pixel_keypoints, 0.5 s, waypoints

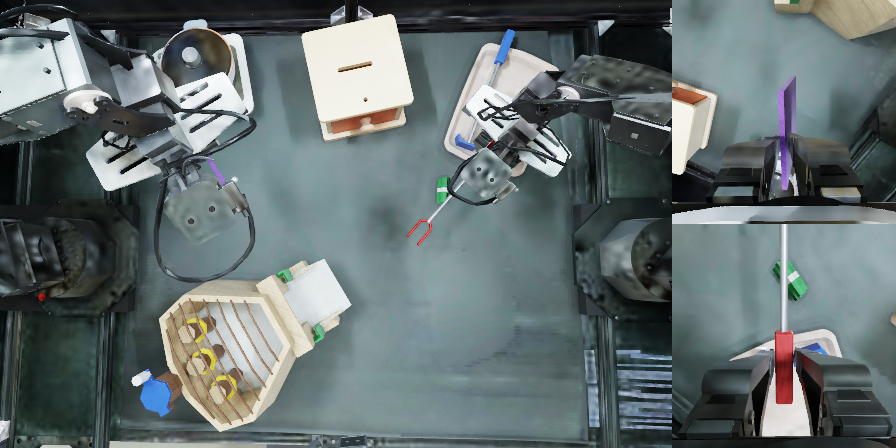R 241 -112 622, -8 18 98, -75 -66 6, 14. L -158 -86 467, 3 9 100, -86 51 -2, 5. Camera 702, -3 -9 -100

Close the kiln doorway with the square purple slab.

R736242567696316554685308553 L319338500361399500375387500
